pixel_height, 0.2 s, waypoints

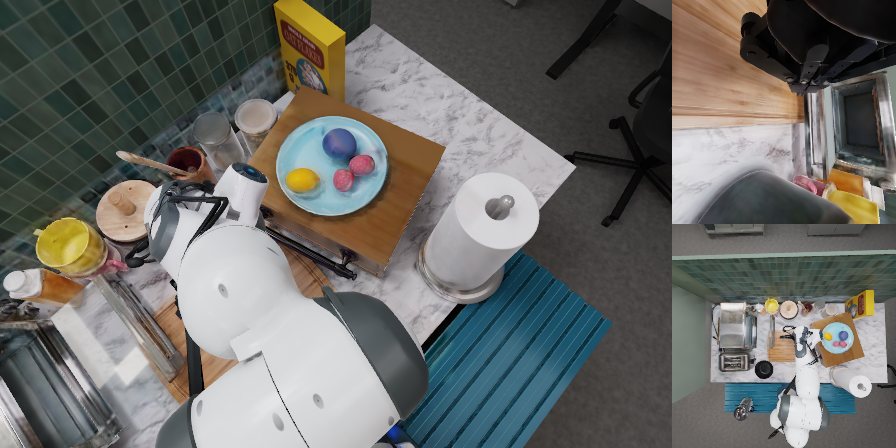R -350 867 121, -50 69 -53, -49 -73 -48, 0. Camera 938, -1 94 35, 100 1 0

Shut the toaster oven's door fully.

R180310067501501502500
